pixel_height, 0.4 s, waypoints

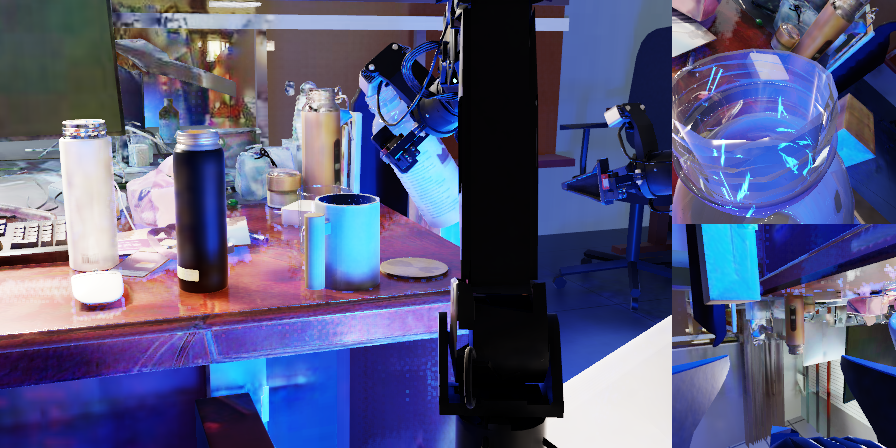R 355 197 1089, -70 24 67, -70 -3 -72, 88. L 91 125 1017, -35 44 83, 65 -52 55, 72. Camera 296, 0 23 97, 100 0 0

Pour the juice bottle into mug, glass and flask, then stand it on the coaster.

R586183099 L406156152506471460459
